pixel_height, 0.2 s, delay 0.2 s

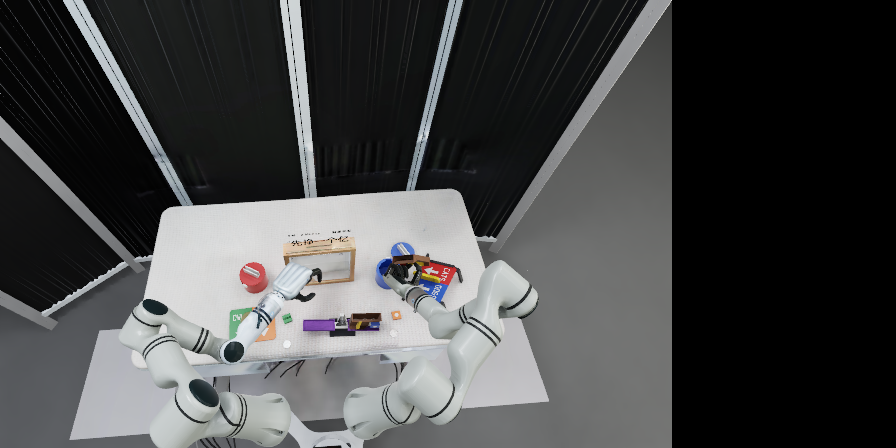R 229 1069 560, 64 15 75, -56 76 33, 7, tips -13 100 102, -31 110 130, -29 87 77, -41 86 60, -60 81 54. L -74 1047 468, 73 68 -5, 43 -39 81, 34, tips 18 93 114, 42 121 139, 36 84 80, 49 85 63, 64 81 53. Camera 1233, -1 83 55, 100 1 0

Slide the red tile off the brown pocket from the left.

R412262177491499516493t500500500i500500500l500500500 L327287190487490487505t500500500i500500500l500500500
